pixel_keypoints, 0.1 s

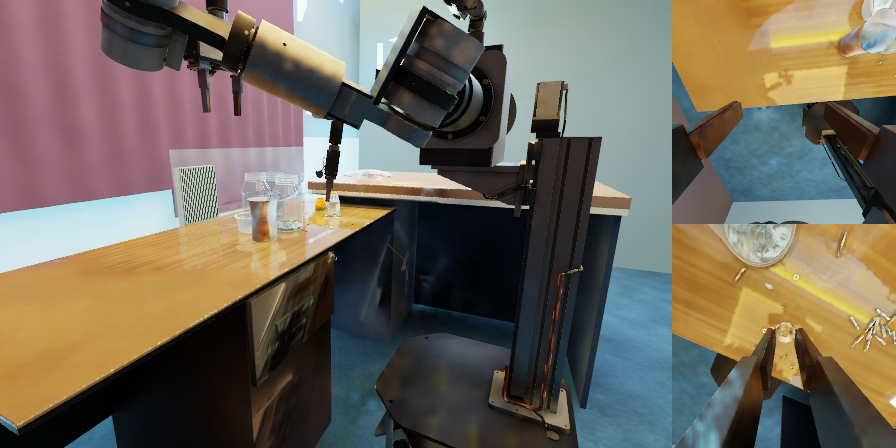R -29 -92 1222, -13 97 20, 0 -20 98, 17. L -239 -245 736, -2 97 22, 53 -18 83, 74. Camera 290, 0 -97 -23

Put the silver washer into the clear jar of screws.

R480370470471423472471423460
